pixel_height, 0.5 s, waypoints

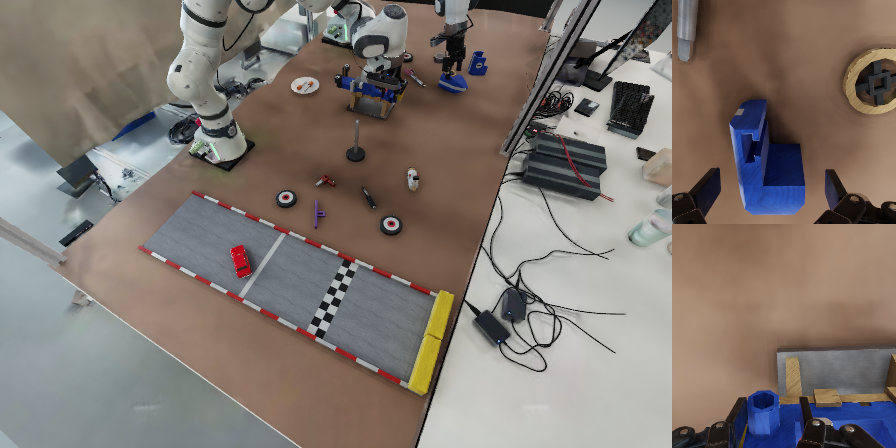R 204 743 1127, 9 97 24, -90 -2 43, 48. L 538 802 1373, 20 96 -17, 70 -1 72, 87. Camera 869, -1 83 56, 100 2 0

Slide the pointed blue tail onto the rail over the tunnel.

R391098112501500499501 L455081045499500500501
